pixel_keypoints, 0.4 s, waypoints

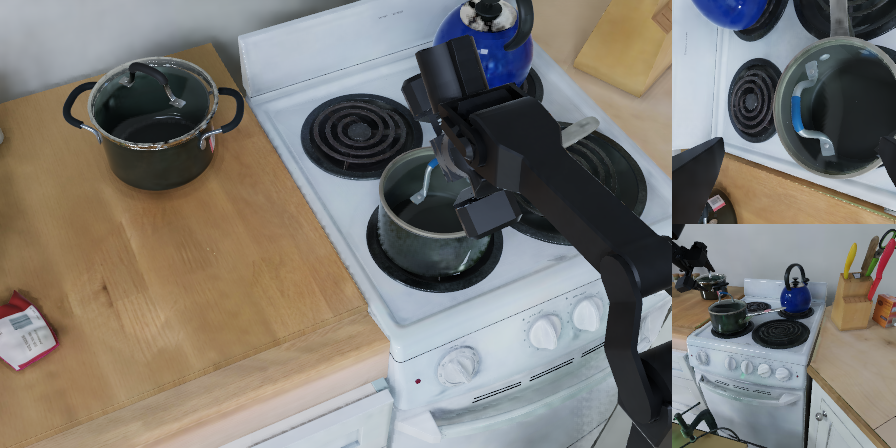R 134 -81 990, 1 -4 100, 41 91 3, 86. Camera 918, 0 -64 -77

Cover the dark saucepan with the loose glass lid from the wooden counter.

done
